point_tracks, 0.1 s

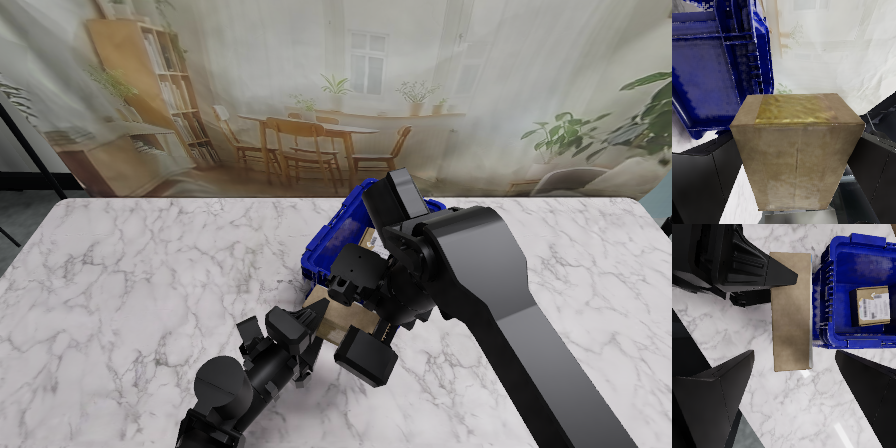R 54 128 510, -21 46 87, 49 -72 50, 76. L -20 147 589, 64 -57 51, 3 -65 -76, 70. Camera 707, 0 -69 -73
0: (408.7, 291.3, 0.406)
1: (359.6, 348.7, 0.486)
2: (390.3, 289.4, 0.533)
10: (266.8, 377.0, 0.528)
11: (323.2, 303.8, 0.554)
12: (323.0, 329.8, 0.623)

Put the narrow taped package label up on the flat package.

0: (404.6, 289.0, 0.406)
1: (356.3, 347.7, 0.486)
2: (386.9, 288.1, 0.534)
10: (266.8, 376.8, 0.529)
11: (322.8, 305.3, 0.557)
12: (322.3, 326.3, 0.619)
